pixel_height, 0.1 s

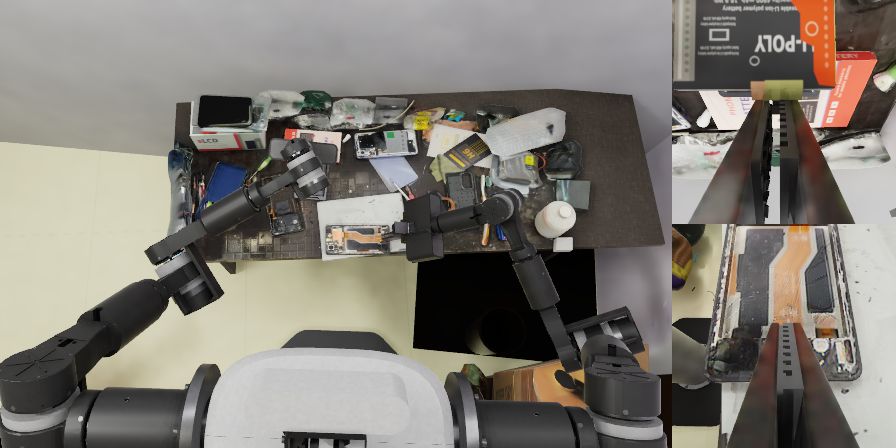R 114 1246 348, -71 71 0, -1 -1 100, 0. L -76 1188 542, 4 92 39, -99 -1 11, 4. Camera 1280, -1 96 29, 100 1 0

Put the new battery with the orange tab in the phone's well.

R389236037500500500500 L309153102501500500496
